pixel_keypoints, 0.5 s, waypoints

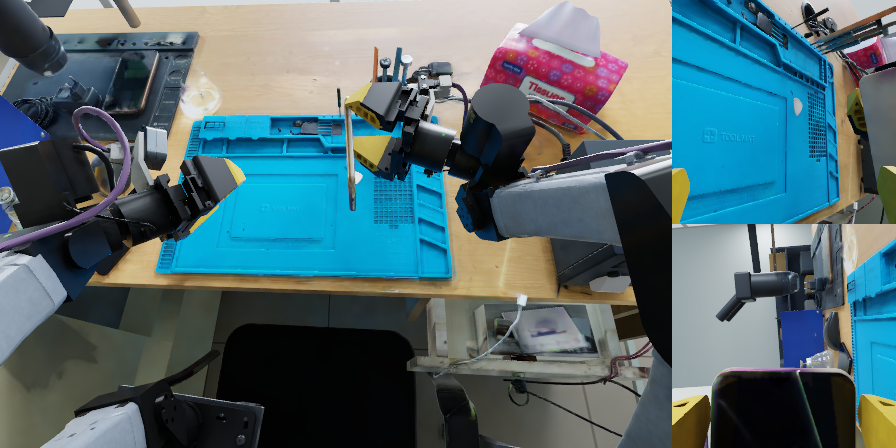R 27 -138 509, -90 -35 25, 6 47 88, 70. L -156 -45 505, 66 -34 66, 58 -33 -75, 93. Camera 552, -7 -41 -91

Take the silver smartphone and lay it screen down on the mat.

R603387482515332508515369440 L338481519433391402432460461
